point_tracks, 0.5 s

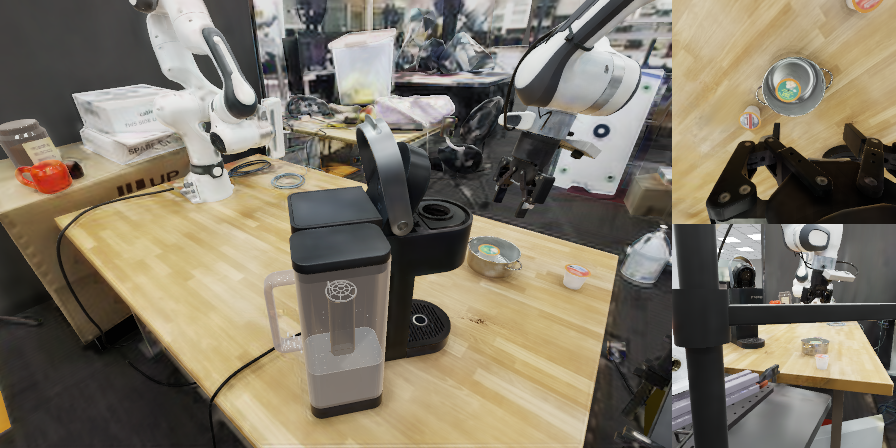R 394 -36 744, -18 88 44, 16 47 -87, 78. Camera 527, -3 -87 -50
0: (530.8, 157.7, 0.691)
1: (495.2, 199.9, 0.786)
2: (521.7, 218.0, 0.701)

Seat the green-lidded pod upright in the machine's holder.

0: (527.0, 157.4, 0.702)
1: (492.1, 198.6, 0.798)
2: (518.5, 216.9, 0.713)
